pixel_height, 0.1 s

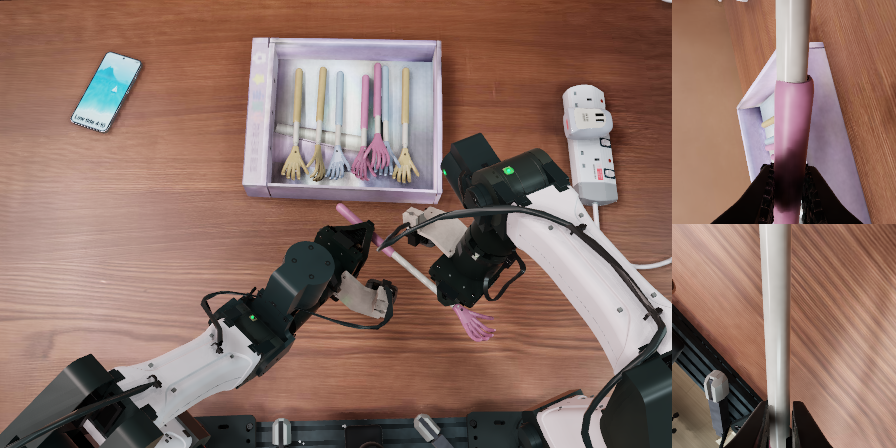R 145 782 145, -22 92 -32, 65 39 65, 9. L 35 796 239, 57 45 69, -27 90 -35, 12. Camera 906, -1 95 30, 100 1 0

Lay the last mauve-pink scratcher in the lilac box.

R433283135506502512491 L385251114497518495488
